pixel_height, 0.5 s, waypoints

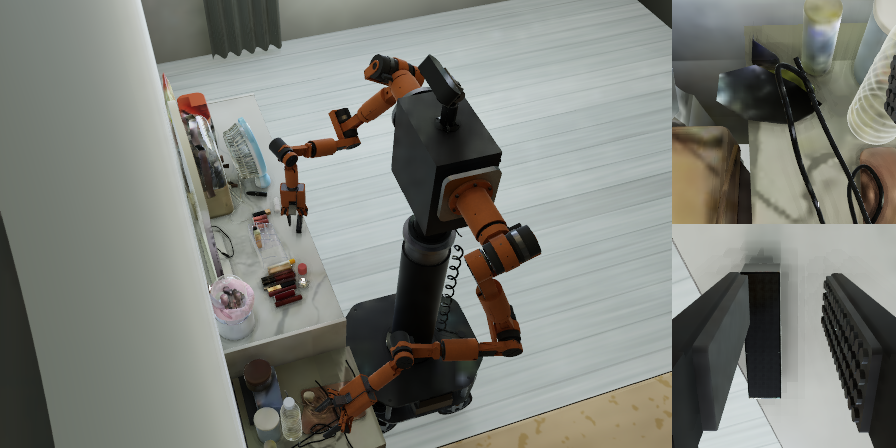R -148 1779 1553, 0 100 5, -100 -1 4, 29. L -42 1776 788, -69 68 -24, -30 3 95, 72. Base. Camera 1839, 0 76 66, 100 0 0

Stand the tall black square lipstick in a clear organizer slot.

R298228028500500500502 L321424063 B500500500
